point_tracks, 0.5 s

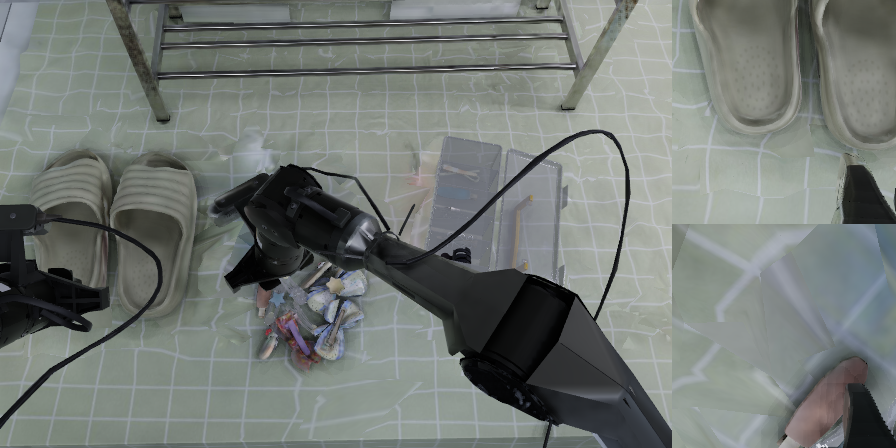R -76 64 792, -9 39 92, 82 -50 29, 23. L -288 66 631, -1 -6 100, 100 -2 0, 20. Camera 761, 0 -45 -89
0: (278.9, 239.2, 0.682)
1: (265.0, 281.1, 0.785)
2: (292.3, 264.3, 0.798)
10: (-0.3, 309.6, 0.512)
11: (81.9, 285.9, 0.632)
12: (43.9, 286.8, 0.631)

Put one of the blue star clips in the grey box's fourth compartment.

0: (282.1, 239.2, 0.686)
1: (266.4, 280.5, 0.790)
2: (294.6, 263.5, 0.803)
10: (-0.3, 309.6, 0.512)
11: (81.6, 285.9, 0.632)
12: (44.2, 286.8, 0.631)
